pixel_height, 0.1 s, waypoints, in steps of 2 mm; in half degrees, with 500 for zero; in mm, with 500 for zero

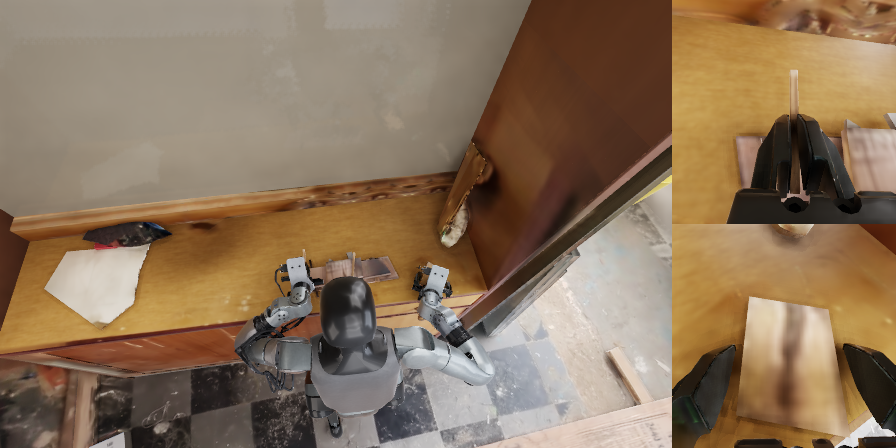R 289 1082 383, 31 61 73, 92 1 -39, 81. L -121 1002 401, -2 51 86, 99 -14 10, 6. Camera 1907, -2 88 48, 100 2 0

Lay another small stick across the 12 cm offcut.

R434279413501499500501 L321267451494507499494
